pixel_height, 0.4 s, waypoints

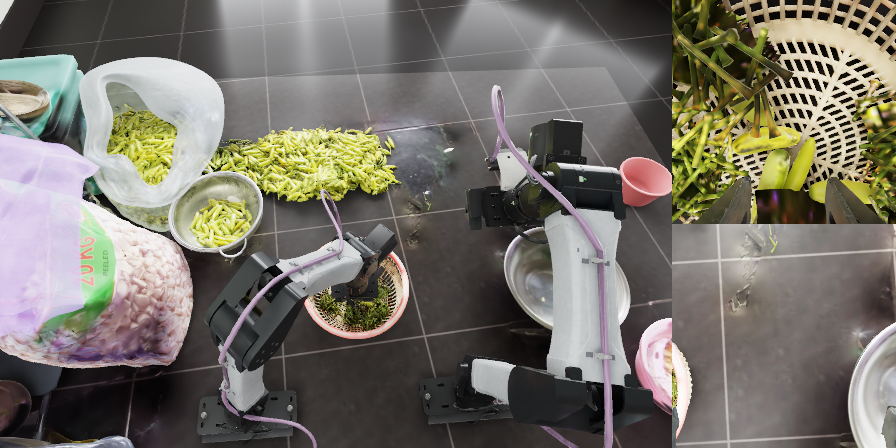R 278 582 377, -4 89 46, 100 0 8, 90. L 23 853 317, 0 100 6, 100 0 1, 33. Camera 892, -2 86 52, 100 2 0

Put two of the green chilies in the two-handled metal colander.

R494210310 L353297021499500501501
